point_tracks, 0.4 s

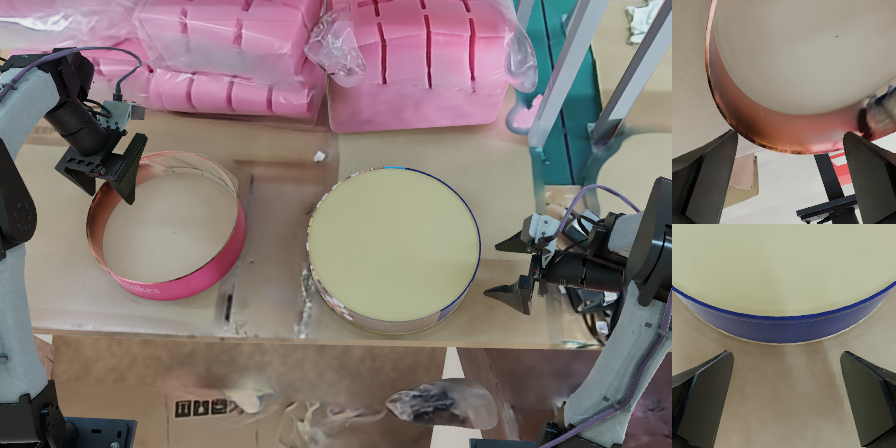R 280 78 1004, -89 -10 45, 32 -84 44, 87. L -398 -58 1017, 22 52 83, 91 20 -37, 86. Camera 987, -3 -47 -88
0: (570.2, 279.1, 0.949)
1: (490.3, 296.4, 0.980)
2: (502.5, 242.9, 1.027)
10: (69.7, 148.3, 0.918)
11: (134.1, 196.4, 0.998)
12: (88.3, 185.7, 1.037)

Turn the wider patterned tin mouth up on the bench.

0: (570.2, 279.2, 0.949)
1: (490.3, 296.4, 0.980)
2: (502.5, 243.0, 1.027)
10: (87.3, 144.0, 0.891)
11: (161.6, 186.1, 0.960)
12: (124.4, 170.4, 1.019)
